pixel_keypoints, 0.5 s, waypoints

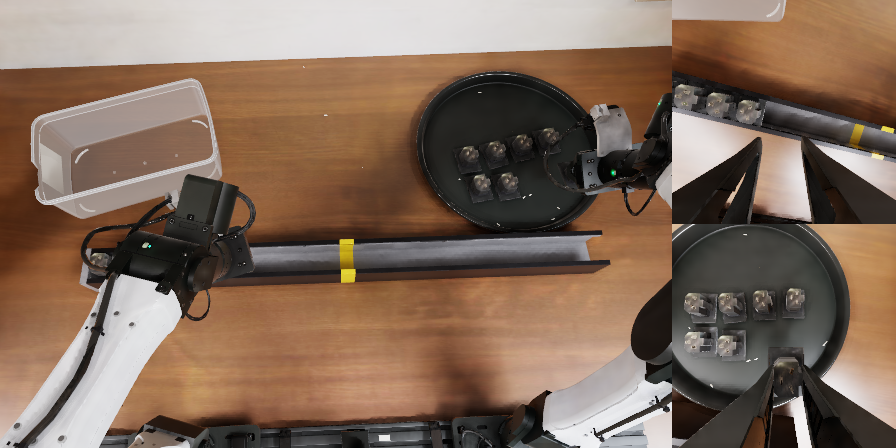R 423 -96 782, -6 -12 99, 98 -18 4, 29. L -172 49 689, -5 3 100, 95 -30 6, 39. Camera 792, -1 -36 -93

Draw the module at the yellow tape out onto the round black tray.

R747416576696419563715413564 L335569535380540526342541529
